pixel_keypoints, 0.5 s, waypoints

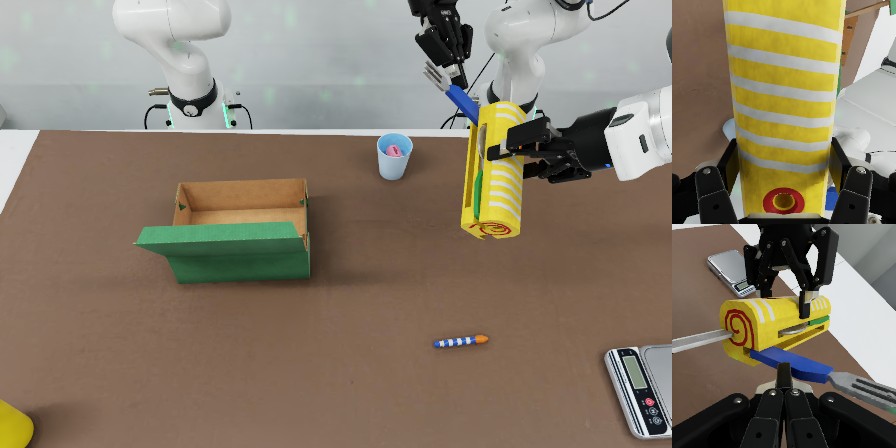R 184 -211 784, 31 95 10, -66 29 -69, 0. L 248 -89 774, -68 13 72, -71 -35 -61, 69. Camera 896, 0 -59 -81

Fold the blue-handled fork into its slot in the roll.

R589213461621330476616334480 L747380501656398518673418486
